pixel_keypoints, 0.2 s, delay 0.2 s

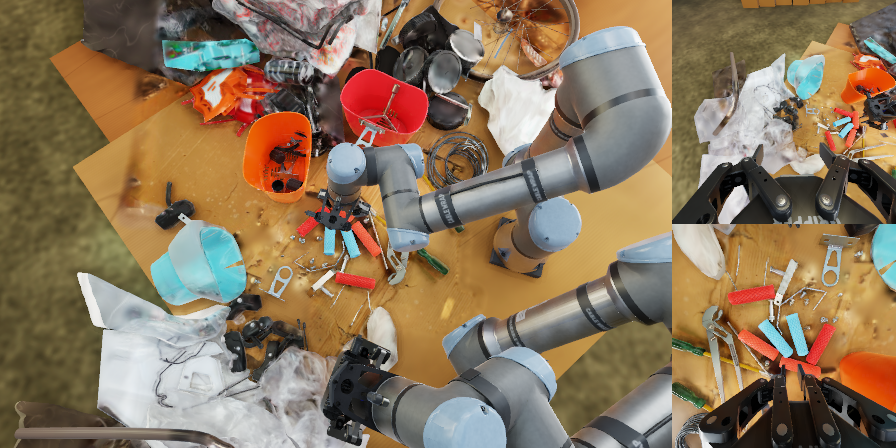R 19 -31 1156, 0 29 96, -94 -32 10, 22. L 1 261 734, -46 12 88, 36 -88 30, 88. Camera 1213, 0 -31 -95

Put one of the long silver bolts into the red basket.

R508537506517558505499550506 L539758500513685501488784499
